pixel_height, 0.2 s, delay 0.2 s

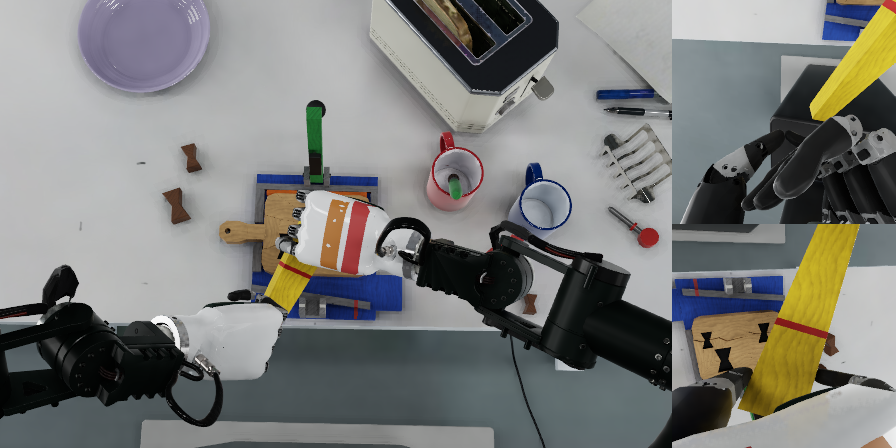R -31 1028 210, -38 93 1, -93 -38 4, 44, tips -51 101 197, -57 163 213, -54 106 159, -75 108 152, -95 111 146. L -130 987 94, -27 96 -5, 96 27 0, 0, tips 35 125 185, 39 159 193, 42 129 142, 58 138 132, 77 145 123. Camera 1260, 0 97 22, 100 0 0

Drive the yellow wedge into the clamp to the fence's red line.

R338255200487531499456 L193341243485472484499i500500500r500500500
